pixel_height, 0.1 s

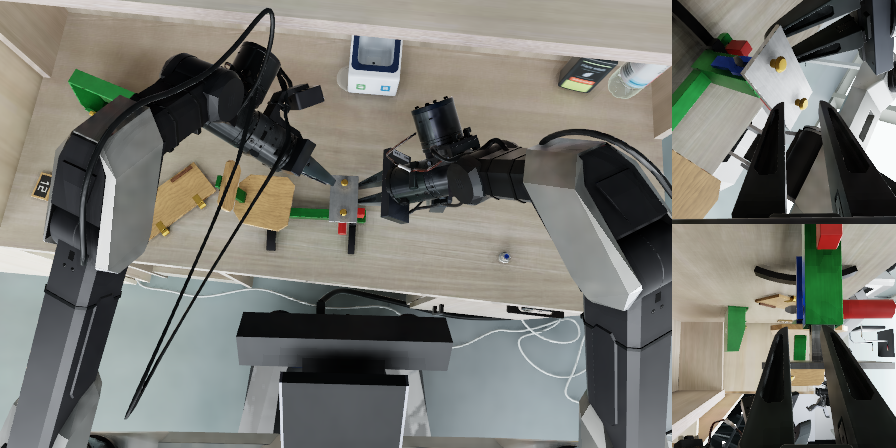R 41 721 221, -70 71 5, -7 0 -100, 18. L -16 667 228, 74 61 -29, 49 -78 -39, 18. Camera 830, 0 97 23, 100 0 0

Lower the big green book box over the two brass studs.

R373190126501500500501 L299162191508491507499
